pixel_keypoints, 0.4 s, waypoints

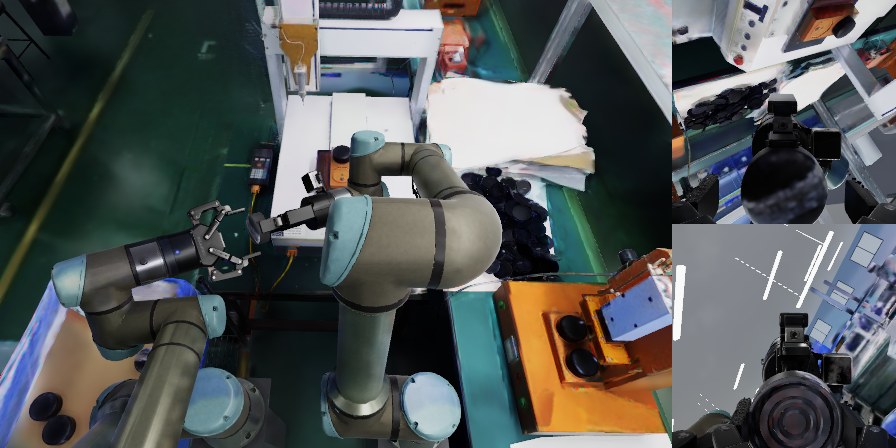R -154 10 759, -82 26 -51, -48 16 86, 62. L -167 14 753, 82 -27 50, -32 -95 1, 87. Camera 993, 1 -54 -84

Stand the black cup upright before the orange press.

R476477487429498510423502465 L343539474398474476414548476
